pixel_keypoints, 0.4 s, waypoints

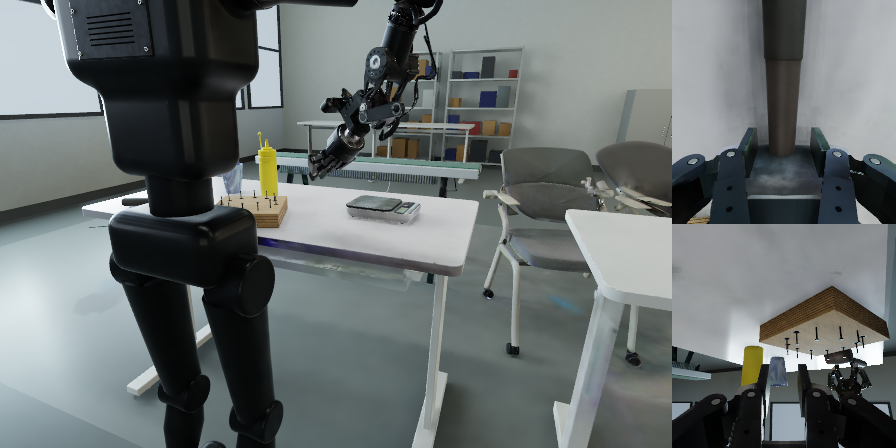R -47 -127 988, -49 42 76, -77 20 -61, 25. L -494 -82 1231, 10 94 31, 15 -33 93, 50. Camera 339, 0 -95 -31

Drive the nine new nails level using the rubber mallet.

R505387500490425502474428498 L335382485350434489337442481
